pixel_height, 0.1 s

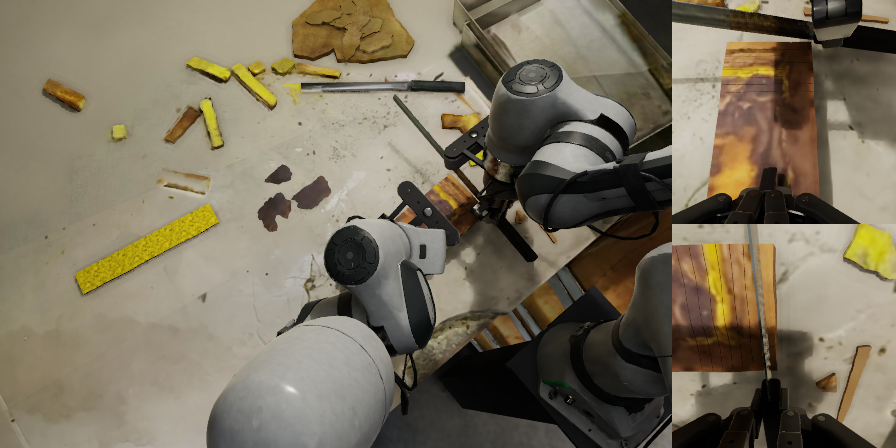R 297 872 297, 15 97 -18, 78 -1 62, 17. L 138 876 245, 35 89 29, 64 0 -77, 1. Camera 943, 0 95 31, 100 0 0

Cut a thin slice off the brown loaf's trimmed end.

R496218067500501501483 L416233065503500496499
